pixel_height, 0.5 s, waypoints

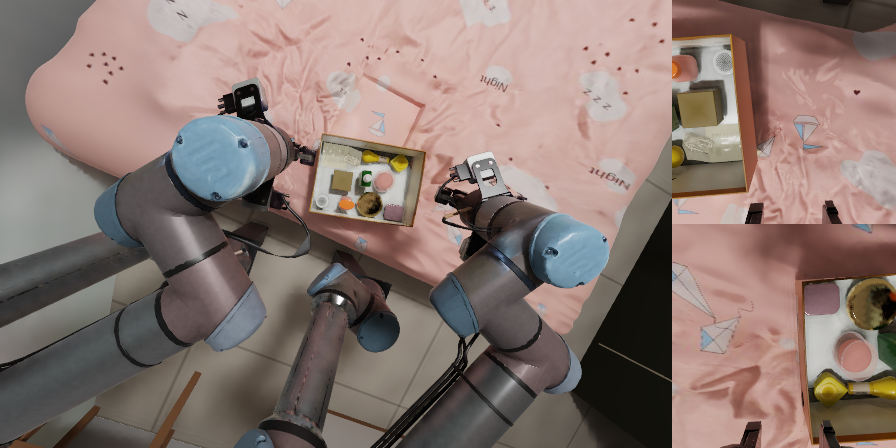R 322 556 -4, 11 97 22, -97 6 25, 40. L -38 557 91, 13 97 21, -97 8 25, 40. Camera 1369, 11 99 -12, 99 -11 0

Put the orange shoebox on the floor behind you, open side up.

R420191678474492503501 L316174656475493505501
